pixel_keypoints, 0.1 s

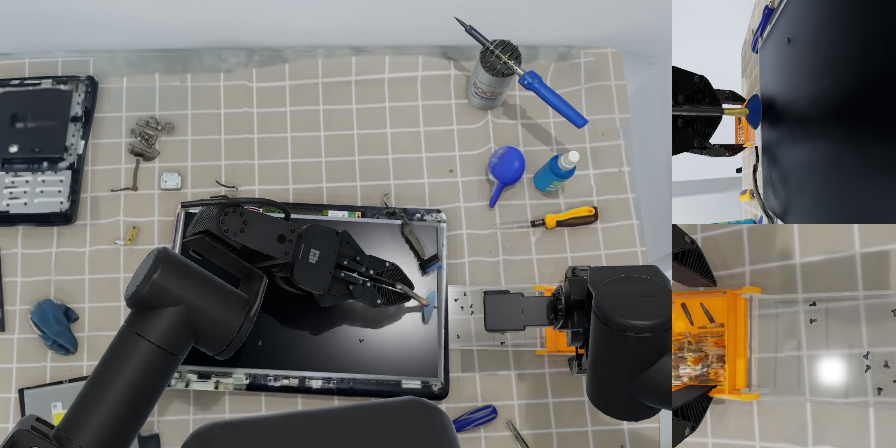R 316 129 1104, 14 23 96, 0 -97 23, 87. L 78 82 1019, 85 32 42, 23 -94 24, 8. Camera 1109, 0 -23 -97

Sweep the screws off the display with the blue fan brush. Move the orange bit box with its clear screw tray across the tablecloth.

R750627500739692502734597498 L511572497595604497591627498
